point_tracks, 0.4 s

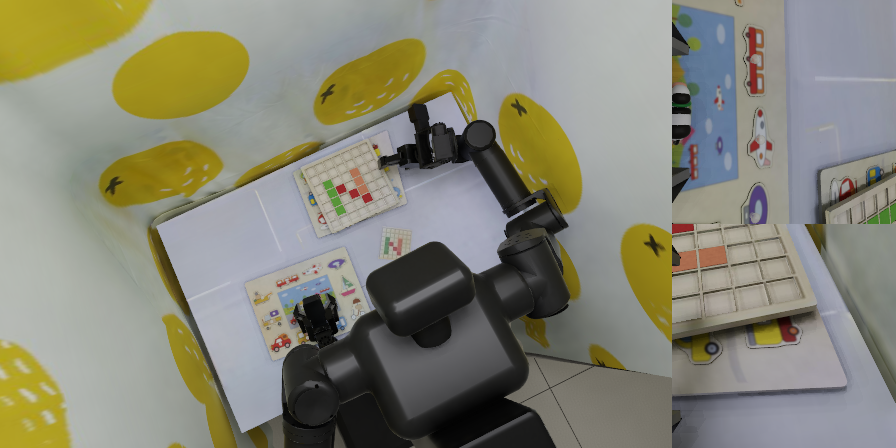R 162 -168 1425, -50 18 85, 85 -5 52, 90. L -63 216 1356, -23 -46 86, 94 -33 8, 75. Camera 1410, 0 -21 -98
0: (418.5, 153.6, 1.323)
1: (376.4, 165.9, 1.396)
2: (406.6, 166.2, 1.453)
10: (322.3, 330.3, 1.253)
11: (329.5, 296.5, 1.360)
12: (296.9, 308.3, 1.352)

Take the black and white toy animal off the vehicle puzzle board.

0: (418.4, 153.6, 1.323)
1: (376.3, 165.9, 1.396)
2: (406.5, 166.1, 1.453)
10: (321.8, 328.0, 1.260)
11: (321.3, 297.3, 1.365)
12: (304.5, 303.5, 1.361)
